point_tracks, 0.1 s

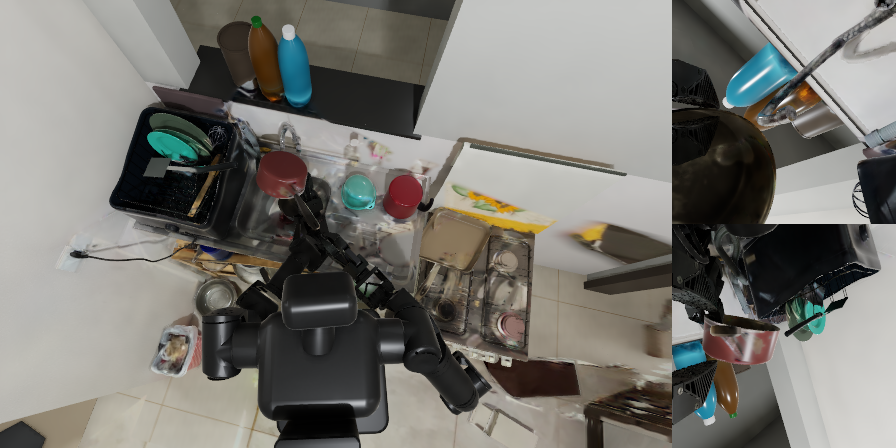R -37 40 1058, -69 -70 17, 23 -44 -87, 49. L -135 -195 1184, -28 -93 -23, -77 37 -53, 9. Camera 1450, -1 -32 -95
0: (350.6, 263.3, 1.038)
1: (322.4, 240.6, 1.088)
2: (326.7, 232.0, 1.028)
10: (308.6, 201.5, 1.212)
11: (295.2, 171.1, 1.176)
12: (301.8, 168.9, 1.191)

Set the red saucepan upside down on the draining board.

0: (350.3, 263.3, 1.038)
1: (322.1, 240.7, 1.089)
2: (326.5, 231.9, 1.028)
10: (311.1, 200.7, 1.208)
11: (298.5, 170.0, 1.174)
12: (303.1, 168.4, 1.184)
